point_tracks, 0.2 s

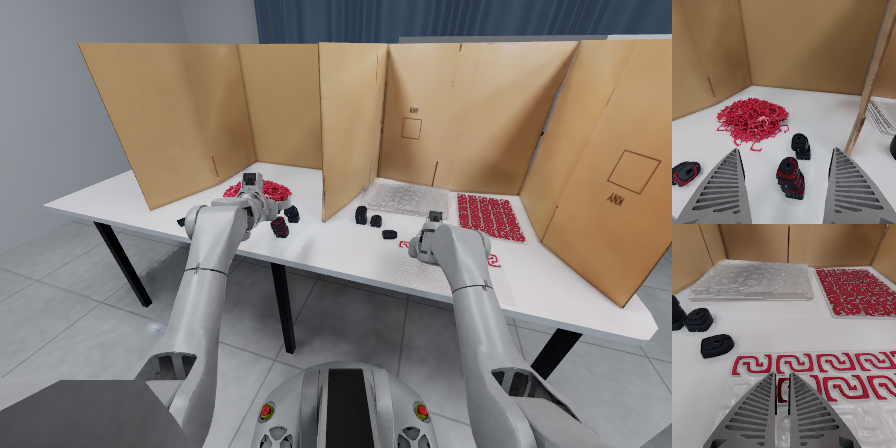R 284 82 873, 23 13 96, 95 16 -25, 17. L -212 -66 864, -2 -16 99, 100 0 2, 118. Base. Camera 576, 0 -84 -55
0: (427.7, 247.8, 0.757)
1: (418.3, 248.5, 0.877)
2: (430.1, 250.6, 0.868)
10: (259.5, 207.2, 0.745)
11: (291.1, 203.4, 0.865)
12: (247.5, 203.5, 0.863)
base: (0.000, 0.000, 0.000)

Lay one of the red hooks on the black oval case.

0: (427.0, 248.7, 0.756)
1: (417.5, 249.4, 0.876)
2: (429.5, 251.6, 0.867)
10: (259.5, 207.2, 0.746)
11: (291.2, 203.4, 0.865)
12: (247.4, 203.5, 0.863)
base: (0.000, 0.000, -0.001)
